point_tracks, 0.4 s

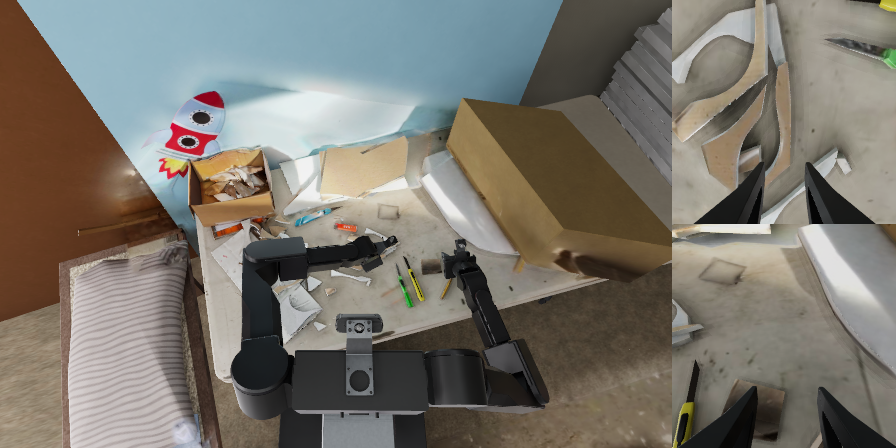R 382 102 1353, -15 -42 89, 98 -19 8, 41. L 114 121 1377, 15 27 95, 44 84 -31, 27. Camera 1355, -2 -48 -88
0: (465.1, 273.1, 1.246)
1: (440.8, 255.9, 1.351)
2: (458.1, 252.4, 1.355)
10: (366.4, 252.2, 1.263)
11: (372.4, 265.2, 1.370)
12: (366.0, 253.3, 1.384)

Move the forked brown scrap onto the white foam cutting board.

0: (465.1, 273.1, 1.246)
1: (440.6, 256.0, 1.351)
2: (458.2, 252.3, 1.356)
10: (368.0, 251.4, 1.275)
11: (373.8, 264.2, 1.383)
12: (367.0, 252.4, 1.397)
